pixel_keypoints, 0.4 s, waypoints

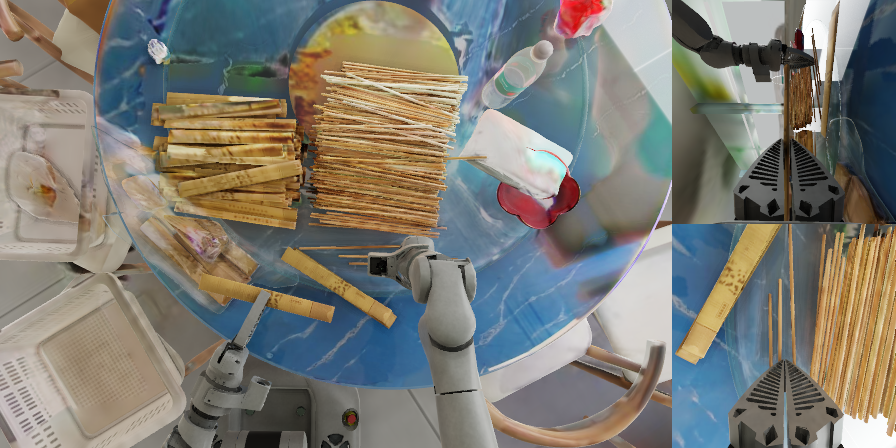R 150 69 964, -1 -4 100, 3 -100 -4, 0. L -145 148 860, 44 -89 6, -1 6 100, 11. Camera 1007, 1 -6 -100

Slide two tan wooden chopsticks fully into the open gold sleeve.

R577561497567559498567542497 L401691500430609496427611503
